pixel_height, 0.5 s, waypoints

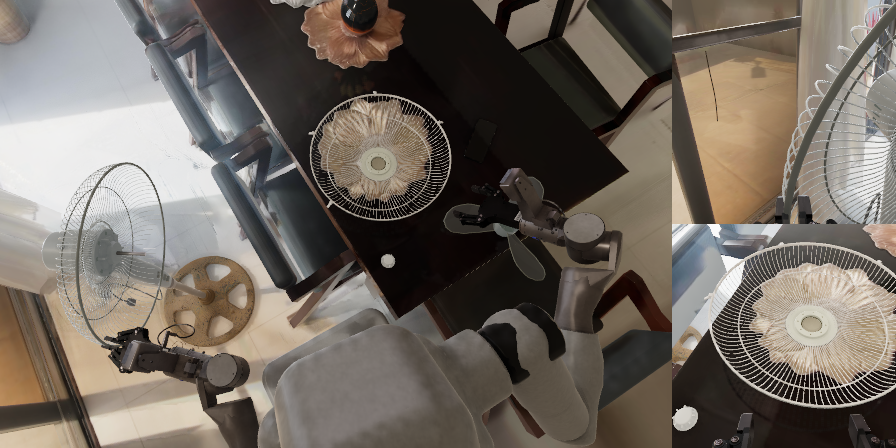R 302 917 363, -64 58 50, 61 -1 79, 70. L -459 899 51, -96 10 25, 25 0 97, 6. Camera 1136, 0 95 32, 100 0 0

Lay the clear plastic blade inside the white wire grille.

L111341235501501499539
